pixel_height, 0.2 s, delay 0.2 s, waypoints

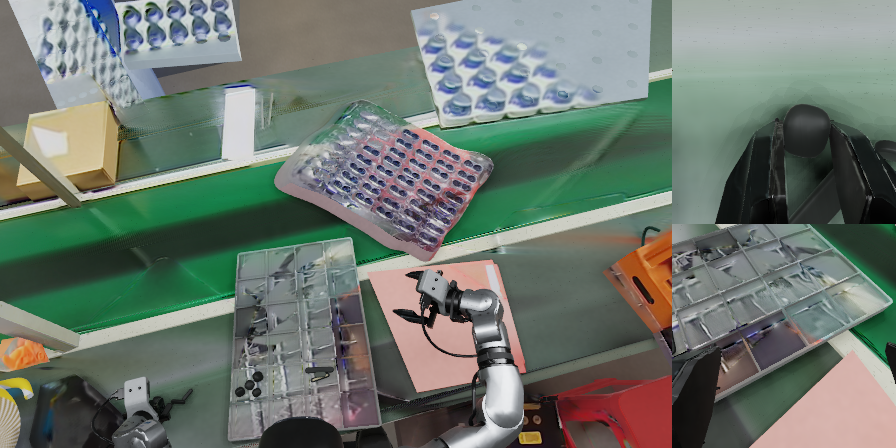R 133 926 293, -80 50 32, 37 1 93, 80. L -441 1126 91, -12 88 45, 97 0 25, 21. Camera 1138, -1 90 45, 100 1 0

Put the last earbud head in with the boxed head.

R404294212501501501500 L151402046502499500479
